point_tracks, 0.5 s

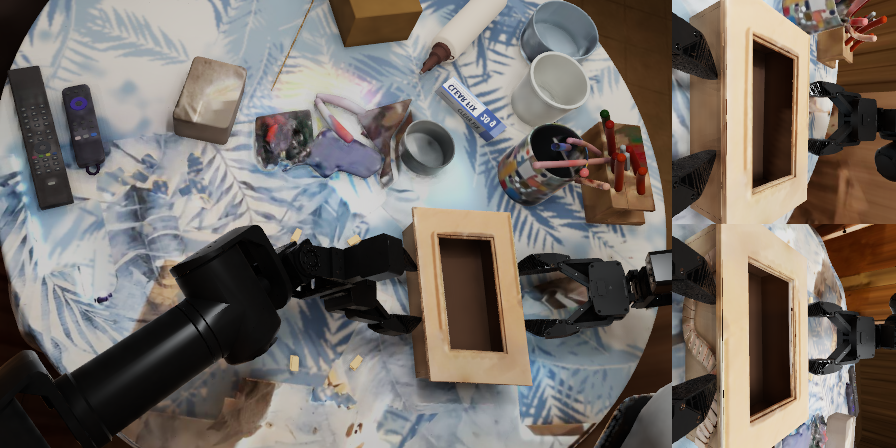R 269 115 899, -95 11 28, -1 -94 33, 70. L 120 105 870, 74 20 64, 3 94 -33, 70. Camera 873, 21 -33 -92
0: (593.4, 292.4, 0.865)
1: (512.9, 327.0, 0.885)
2: (506.8, 270.0, 0.914)
10: (359.0, 283.1, 0.793)
11: (418.6, 324.2, 0.855)
12: (413.9, 265.2, 0.885)

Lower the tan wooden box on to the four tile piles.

0: (601.0, 289.7, 0.850)
1: (518.8, 324.7, 0.869)
2: (512.6, 266.6, 0.899)
10: (361.5, 279.7, 0.778)
11: (422.2, 321.9, 0.840)
12: (417.3, 261.7, 0.870)
